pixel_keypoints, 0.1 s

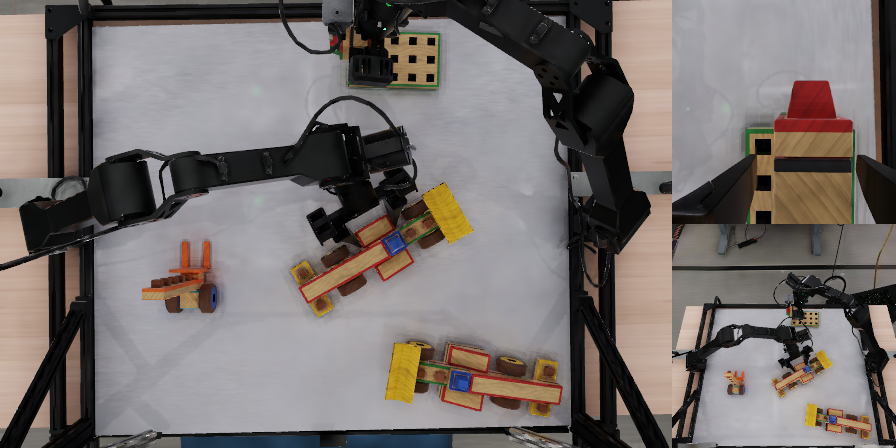R 36 -291 766, -26 0 97, 3 -100 0, 52. L 69 16 834, 35 62 70, -87 50 0, 63. Camera 858, 0 0 -100

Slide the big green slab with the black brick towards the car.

R544188528518264524519203524 L517445504528523504549506504
